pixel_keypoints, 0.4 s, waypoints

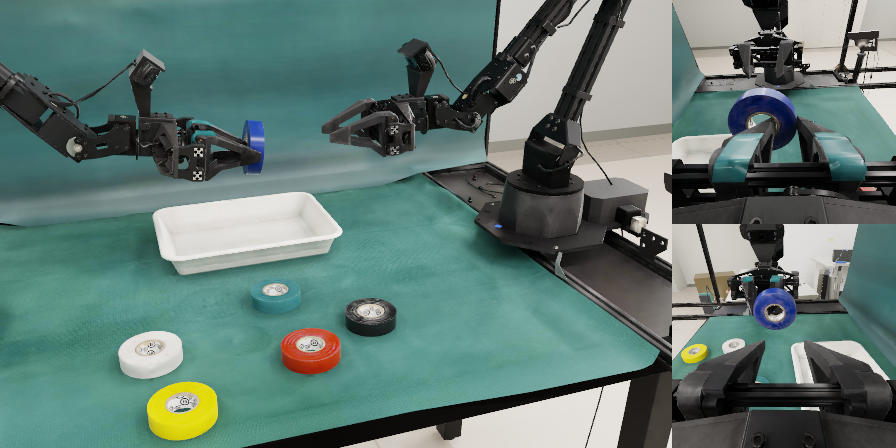R -4 -134 958, -97 14 -22, -25 -37 89, 40. L -117 -98 893, 95 1 30, 27 38 -88, 24. Camera 480, -1 -92 -39

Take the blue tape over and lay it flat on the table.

R553348490480367488471351489 L351378504443369508439364484
